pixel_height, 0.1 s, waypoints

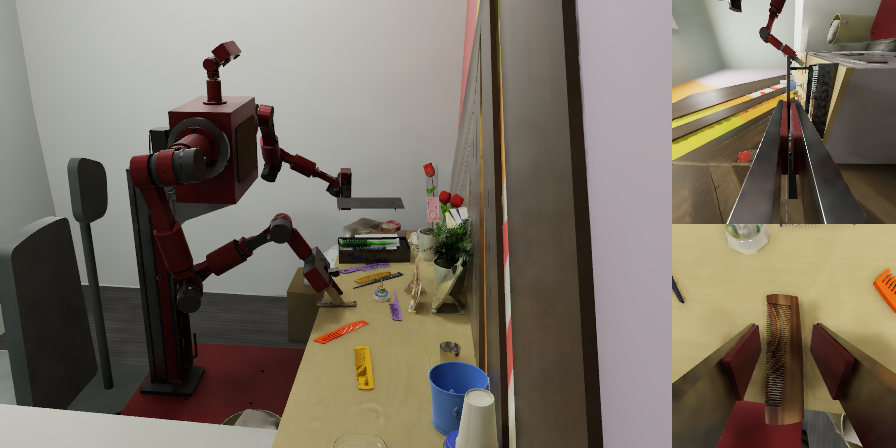R 5 851 1690, 57 82 0, -1 0 -100, 41. L 44 744 2348, 3 1 -100, -1 100 1, 2. Camera 882, 0 34 94, 100 0 0

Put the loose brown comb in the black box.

R338297029500500500511 L347197138498500501498
